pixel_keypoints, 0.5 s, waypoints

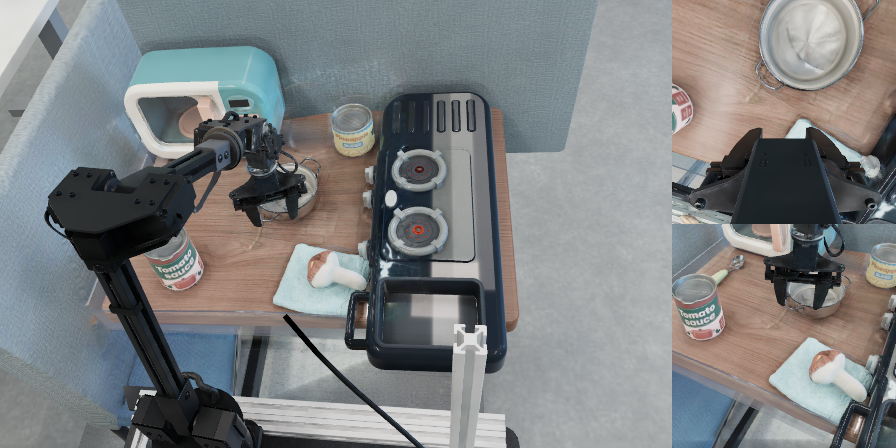R -86 -17 860, 8 58 81, 97 -25 8, 38. Camera 744, -13 -60 -79

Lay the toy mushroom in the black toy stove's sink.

R482460439475551448502511463
